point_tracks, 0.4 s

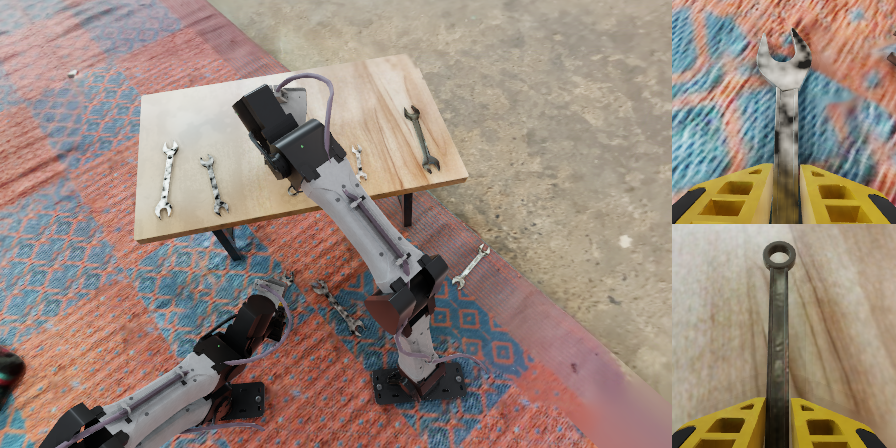R -82 -158 698, -5 -33 94, 100 -2 4, 11. L -144 196 872, 23 -24 94, 94 29 -16, 12. Camera 876, -2 -46 -89
0: (289.0, 151.3, 0.585)
1: (285.6, 142.8, 0.698)
2: (301.7, 142.5, 0.699)
10: (254.6, 330.3, 0.759)
11: (282.9, 307.0, 0.869)
12: (270.7, 302.7, 0.875)

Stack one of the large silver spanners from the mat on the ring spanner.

0: (289.7, 156.3, 0.599)
1: (290.4, 149.7, 0.714)
2: (300.4, 149.3, 0.714)
10: (254.7, 330.5, 0.760)
11: (280.4, 306.8, 0.872)
12: (272.8, 304.1, 0.875)
